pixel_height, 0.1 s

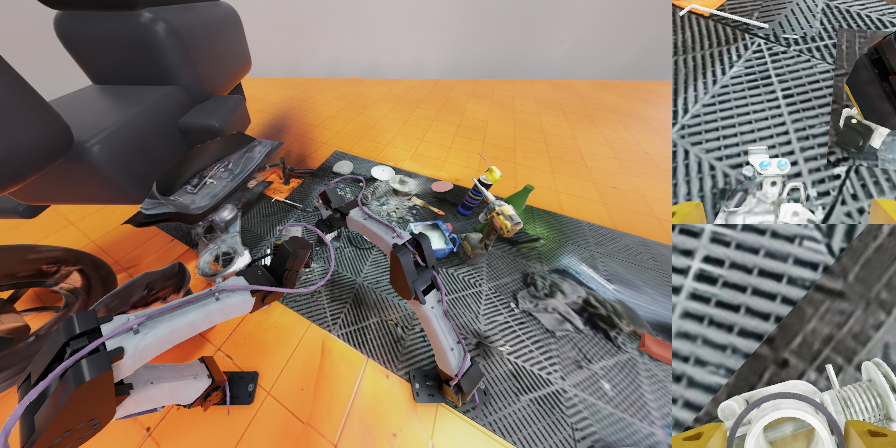R -35 625 506, -31 84 45, 83 1 56, 42. L -123 527 351, -3 48 88, 100 1 3, 59. Camera 700, 1 77 64, 100 -1 0

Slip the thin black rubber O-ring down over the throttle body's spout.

R327228065499500499495 L297245173500500500501
